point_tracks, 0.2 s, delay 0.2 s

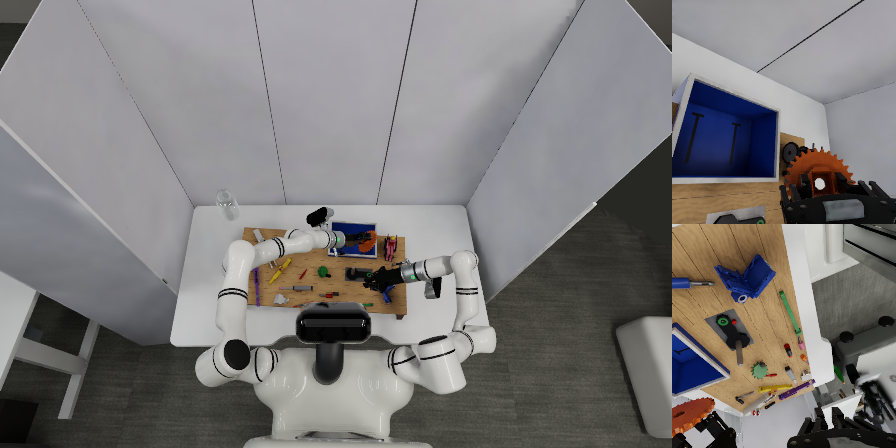R 103 190 1285, -79 27 55, -24 69 -68, 14. L 98 56 1416, 65 3 76, 71 -36 -60, 35. Camera 1510, 2 -48 -87
0: (400.6, 275.4, 1.218)
1: (368.9, 278.5, 1.296)
2: (367.0, 286.9, 1.273)
10: (341.8, 239.8, 1.325)
11: (369.3, 237.1, 1.399)
12: (357.8, 242.3, 1.432)

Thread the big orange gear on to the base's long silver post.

0: (400.6, 275.4, 1.218)
1: (368.9, 278.6, 1.296)
2: (367.0, 286.8, 1.273)
10: (343.1, 245.7, 1.317)
11: (363.5, 245.9, 1.411)
12: (358.6, 246.1, 1.422)
